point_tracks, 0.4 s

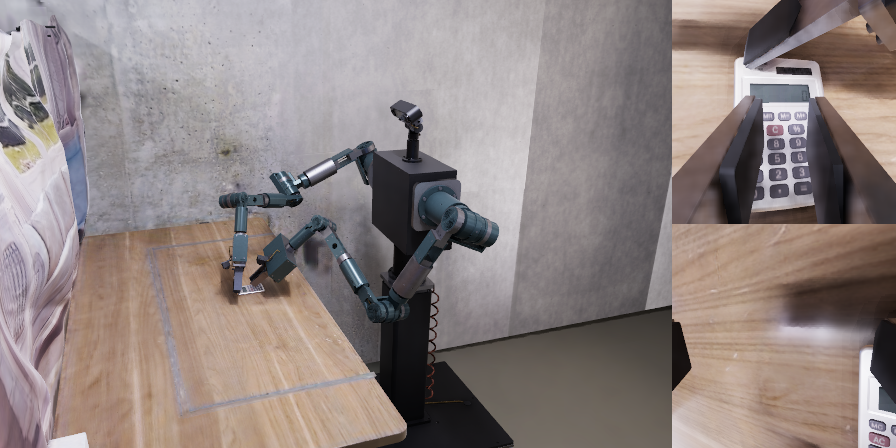R -308 197 1865, -2 98 -20, -20 19 96, 80. L -261 180 1923, -72 66 22, -22 -51 83, 18. Base. Camera 867, 0 -94 -34
0: (239.5, 249.1, 1.889)
1: (238.0, 285.7, 1.817)
2: (236.9, 288.5, 1.913)
10: (281.1, 256.0, 1.897)
11: (254.3, 276.5, 1.939)
12: (255.5, 283.5, 1.908)
base: (0.000, 0.000, 0.000)

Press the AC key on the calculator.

0: (239.4, 249.4, 1.889)
1: (238.0, 286.3, 1.819)
2: (237.0, 288.5, 1.916)
10: (280.4, 258.2, 1.884)
11: (253.6, 278.6, 1.925)
12: (254.1, 282.6, 1.910)
